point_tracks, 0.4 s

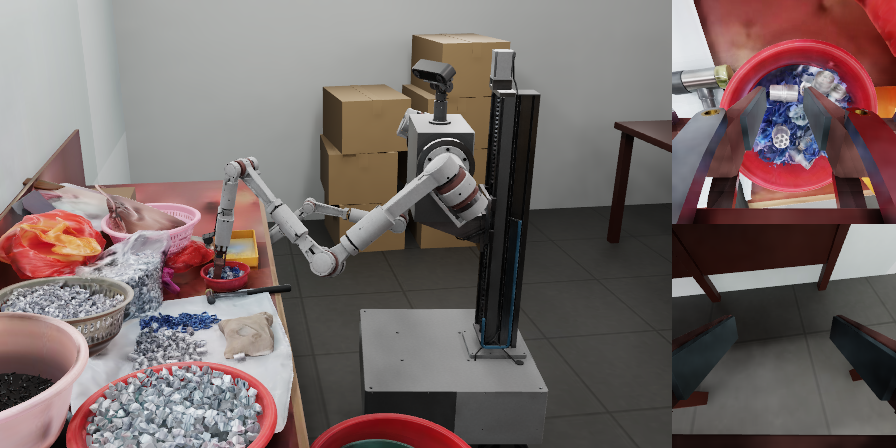R -350 129 2778, -77 60 22, 0 -34 94, 77. L -338 139 2045, -20 89 41, -13 -43 89, 34. Base. Head 32 38. Camera 880, 0 -94 -34
0: (268.8, 239.1, 2.752)
1: (243.9, 262.3, 2.732)
2: (247.0, 252.7, 2.824)
10: (222.8, 235.5, 1.997)
11: (217.3, 268.2, 2.069)
12: (217.0, 277.6, 2.021)
base: (0.000, 0.000, 0.000)
head: (0.558, 0.661)

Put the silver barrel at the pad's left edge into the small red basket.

0: (268.8, 239.0, 2.752)
1: (243.9, 262.2, 2.732)
2: (247.0, 252.6, 2.824)
10: (222.9, 234.3, 1.992)
11: (217.8, 267.4, 2.064)
12: (217.6, 276.7, 2.016)
head: (0.555, 0.661)
